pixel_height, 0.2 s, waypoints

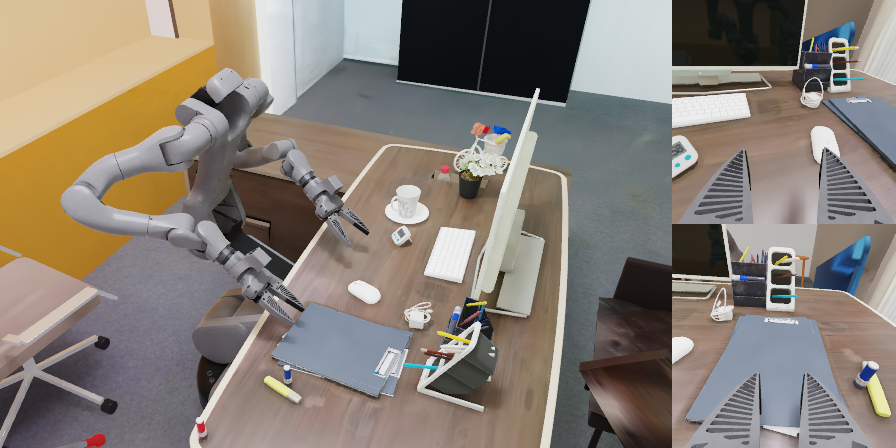R -117 1150 1232, 76 53 -37, -40 -6 -91, 54. L 68 1132 1578, 64 50 -59, -63 -10 -77, 94. Camera 1240, 0 56 83, 100 0 0

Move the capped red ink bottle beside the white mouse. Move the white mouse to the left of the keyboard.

R287321085501509501501 L357239105502502500501
